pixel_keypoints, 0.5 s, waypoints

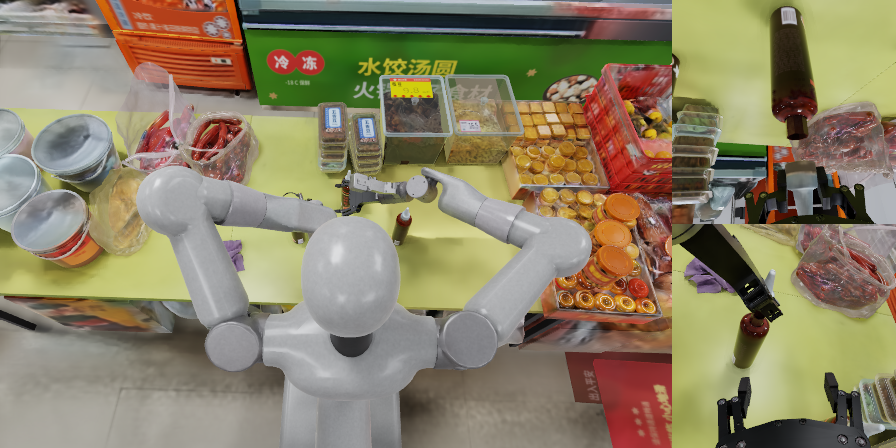R 13 -76 1195, -84 5 54, 3 -99 15, 69. L -123 -54 1209, -28 -17 94, -91 36 -21, 27. Camera 1258, 1 -48 -88

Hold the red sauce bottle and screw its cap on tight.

R507521602467522566481484585 L468482500455475502463470499
